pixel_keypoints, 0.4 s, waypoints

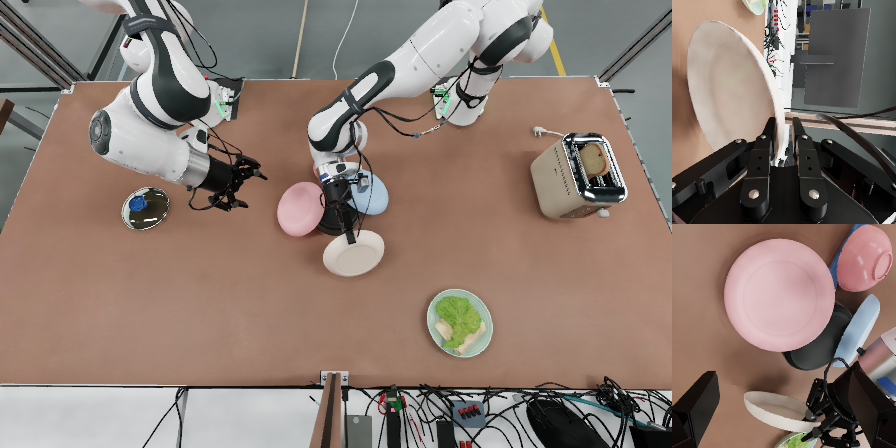R -217 -88 748, 46 17 87, 60 -78 -17, 88. L 42 45 794, 26 96 -11, 5 -13 -99, 20. Camera 940, -1 -33 -94

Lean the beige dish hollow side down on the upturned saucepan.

R384431500 L500450508511511543508505563
